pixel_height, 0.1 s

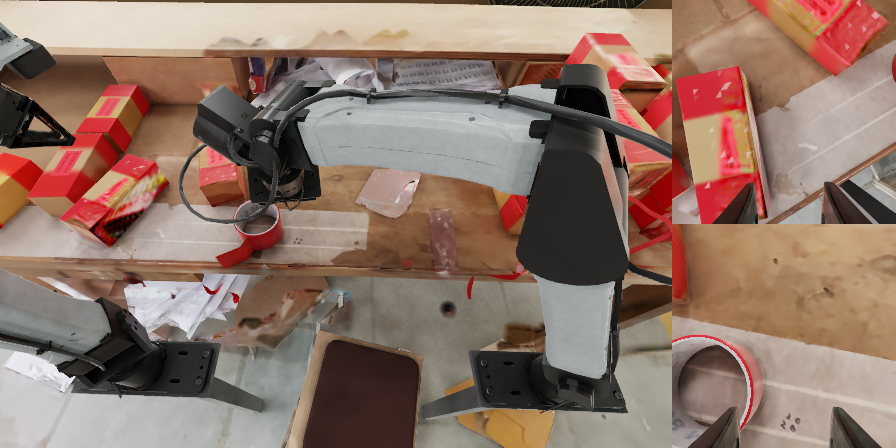R -89 417 356, -11 85 52, 99 4 14, 40. L -408 302 364, 28 87 41, 85 -2 -53, 30. Camera 553, -1 83 56, 100 1 0

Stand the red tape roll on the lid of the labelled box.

R285201111492501493499 L057133251500500500501
